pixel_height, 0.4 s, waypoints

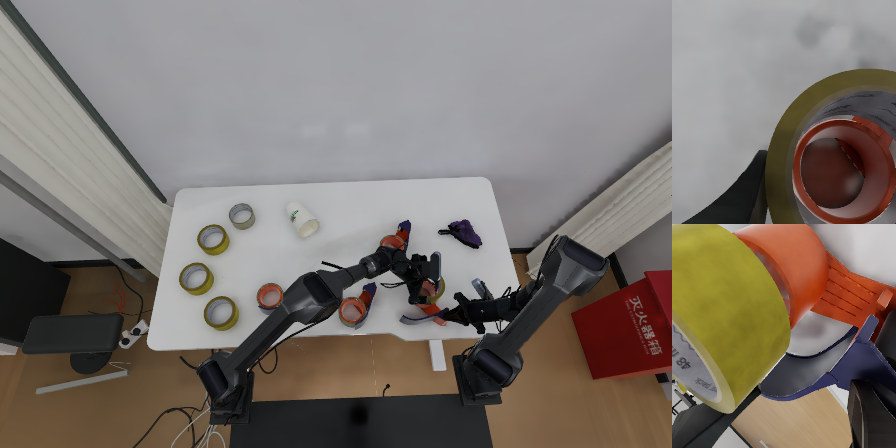R 314 1105 282, -68 73 8, 57 59 -58, 0. L 256 1083 366, 59 80 -9, -13 -2 -99, 98. Camera 1180, -2 88 47, 100 2 0

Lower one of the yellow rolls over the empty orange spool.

R453318059497500490500 L427288086500501499490
